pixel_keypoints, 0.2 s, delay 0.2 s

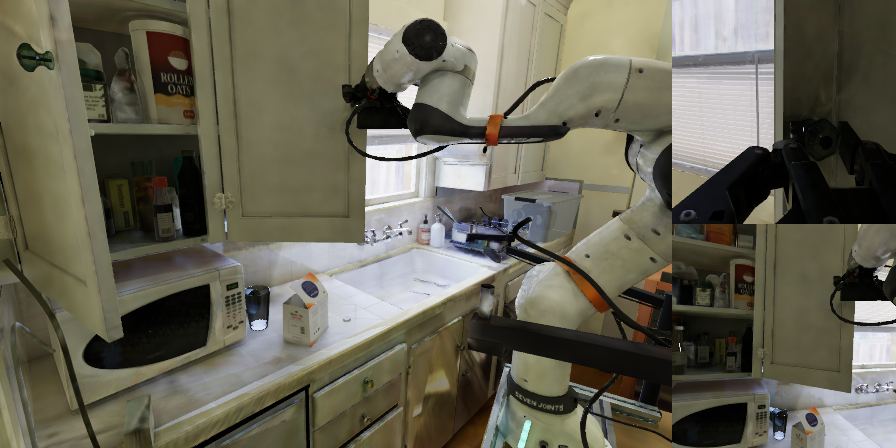R 59 -306 885, -24 -5 97, -97 6 -24, 30. Camera 632, 0 -97 -24

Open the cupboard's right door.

R538294491536318495508317489
